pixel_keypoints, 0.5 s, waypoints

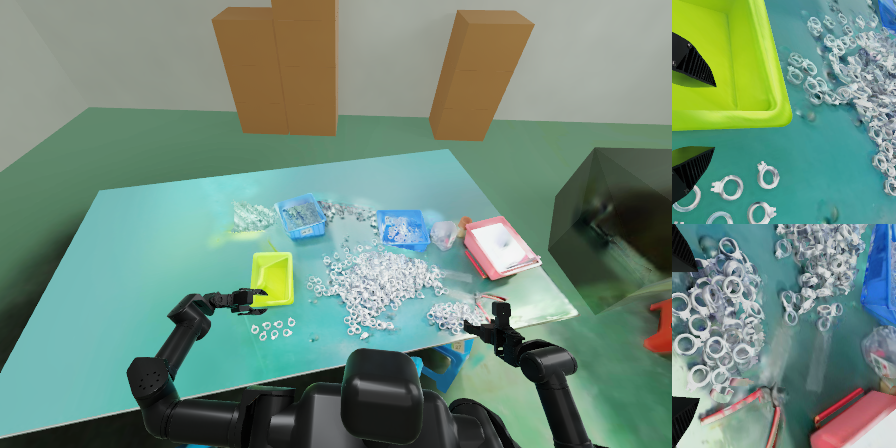R 546 378 1087, -1 -1 100, 100 -2 1, 94. L -298 327 1166, 59 24 77, 6 94 -34, 51. Camera 1196, 0 -66 -75

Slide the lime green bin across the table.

R657663500625645500653644500 L408616537432628536432608532
